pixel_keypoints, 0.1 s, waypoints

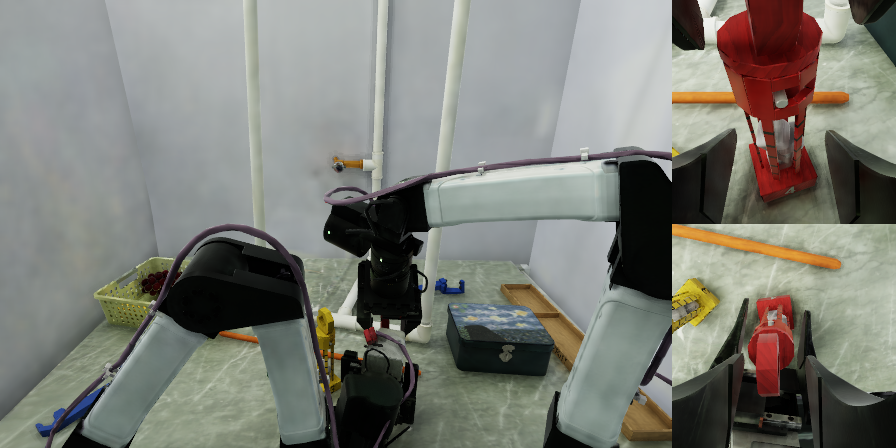R 83 175 607, 6 65 76, 100 2 -9, 43. L 82 273 649, 26 -28 92, 97 10 -24, 64. Camera 520, 0 -94 -35

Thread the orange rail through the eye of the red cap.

R555596497528649498569652500 L535812500572738500522723500
